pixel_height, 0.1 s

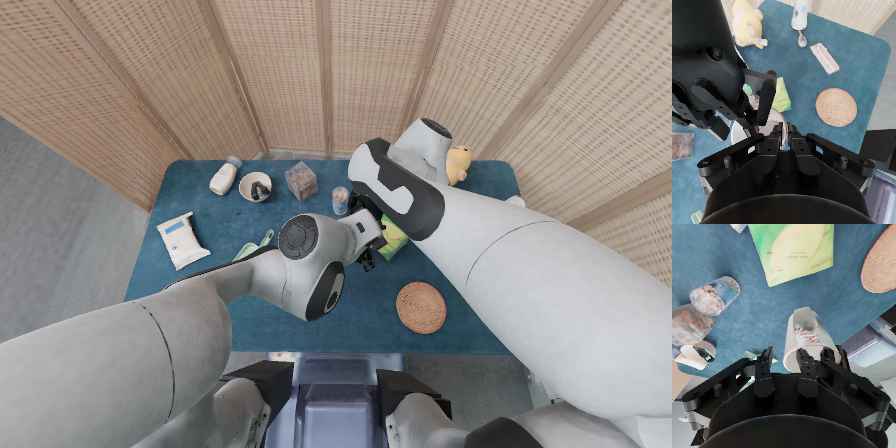R 44 655 271, -41 88 -22, 46 0 -89, 38. L 75 654 204, 42 88 22, 46 0 -89, 7. Camera 869, -1 92 39, 100 1 0

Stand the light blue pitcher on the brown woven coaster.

R355225213500500500501 L367249214500500500493
